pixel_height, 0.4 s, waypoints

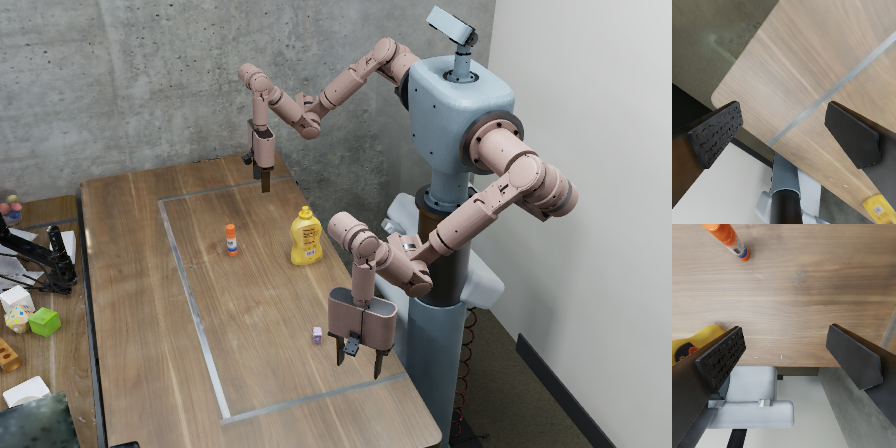R -232 1149 1913, -4 100 -3, -36 2 93, 82. L 51 1157 1135, -2 100 -3, -89 -1 45, 82. Camera 1334, 0 56 83, 100 0 0

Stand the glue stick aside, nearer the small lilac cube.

R260185179495490498500
